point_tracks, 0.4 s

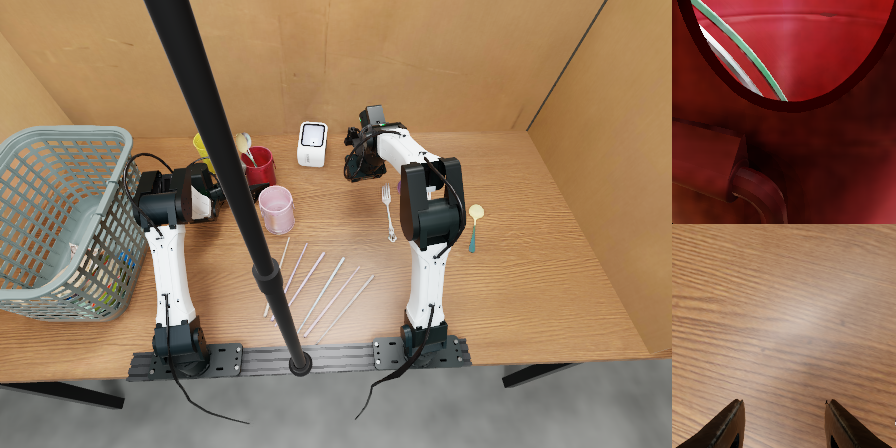R 55 -136 979, -28 23 93, 92 -20 32, 38. L -242 -146 1076, 78 -42 46, 61 65 -45, 89. Camera 852, 1 -55 -84
0: (371.3, 159.1, 0.867)
1: (346.1, 177.7, 0.969)
2: (364.6, 174.5, 0.988)
10: (222.4, 191.5, 1.021)
11: (267.6, 187.8, 1.052)
12: (249.7, 167.0, 1.101)

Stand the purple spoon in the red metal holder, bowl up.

0: (392.9, 152.5, 0.866)
1: (370.3, 175.2, 0.973)
2: (389.9, 173.6, 0.984)
10: (222.4, 191.4, 1.021)
11: (267.1, 187.2, 1.053)
12: (250.1, 167.5, 1.100)
